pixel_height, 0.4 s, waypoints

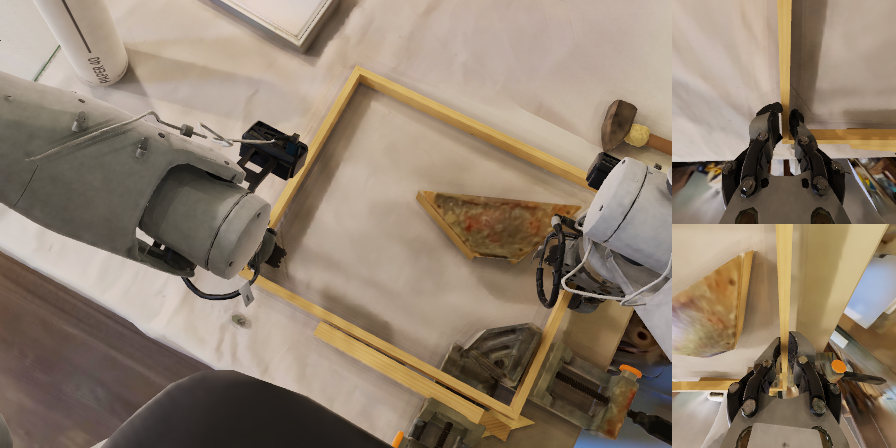R 276 826 130, 2 100 -5, 88 -4 -47, 10. L -94 834 179, 9 99 11, 88 -3 -47, 10. Camera 859, 0 97 24, 100 0 0

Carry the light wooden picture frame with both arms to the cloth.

R589275095500500500490 L251235087500500499490
